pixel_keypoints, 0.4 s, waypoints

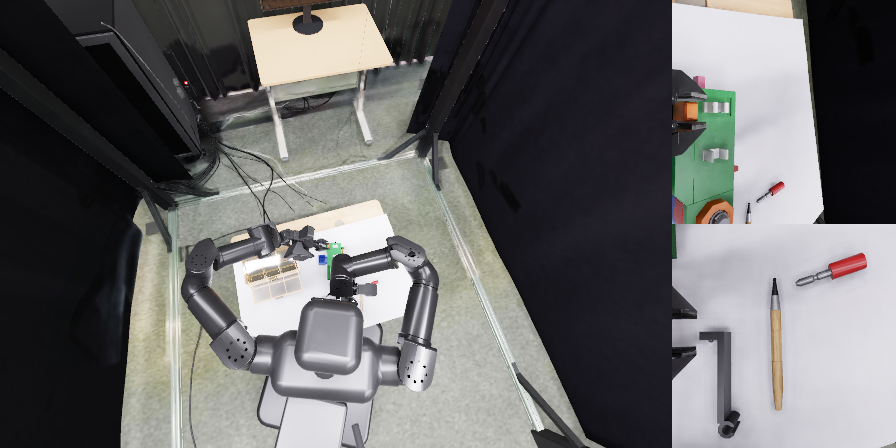R 43 313 1197, 6 38 92, -3 93 -38, 20. L -44 101 1219, 83 20 52, 1 92 -38, 16. Camera 1294, 2 -38 -92

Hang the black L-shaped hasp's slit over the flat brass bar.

R511599525513596525512614521 L467526500490536502490529498
